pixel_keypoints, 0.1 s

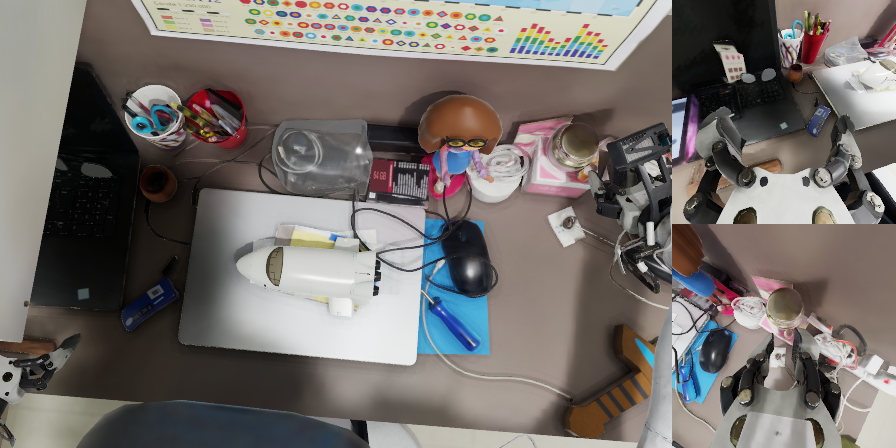R 376 -72 922, -30 -54 79, 92 -37 10, 26. L -404 122 875, 32 -82 47, 94 33 -6, 120. Camera 1029, 0 -24 -97

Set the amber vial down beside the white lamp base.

R821490504751432505776416505
